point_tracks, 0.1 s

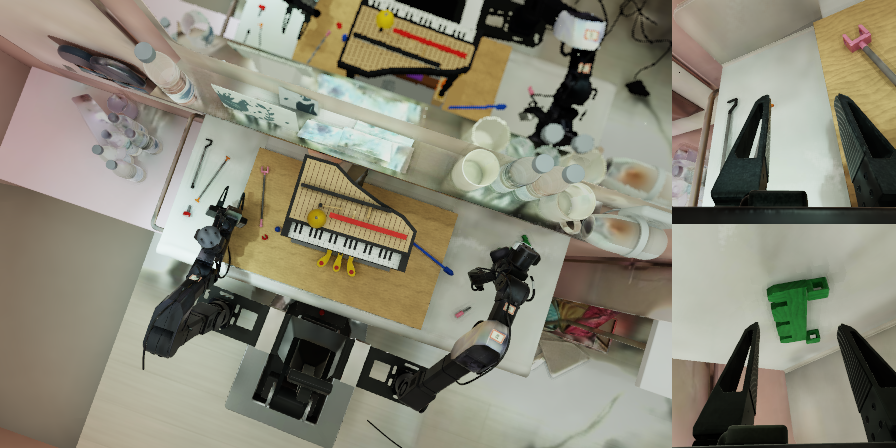R 502 105 1236, 34 -20 92, -39 -92 -5, 48. L -285 -84 1170, 22 -90 38, 84 37 39, 39. Camera 1296, 0 -6 -100
0: (506.5, 271.8, 1.126)
1: (509.4, 269.9, 1.238)
2: (501.0, 248.9, 1.234)
10: (220.7, 232.8, 1.124)
11: (244.4, 198.2, 1.182)
12: (224.5, 189.8, 1.159)

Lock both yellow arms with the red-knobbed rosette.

0: (507.1, 269.4, 1.129)
1: (514.1, 268.2, 1.235)
2: (503.7, 247.3, 1.236)
10: (209.5, 232.0, 1.135)
11: (233.5, 199.3, 1.201)
12: (213.6, 190.7, 1.179)
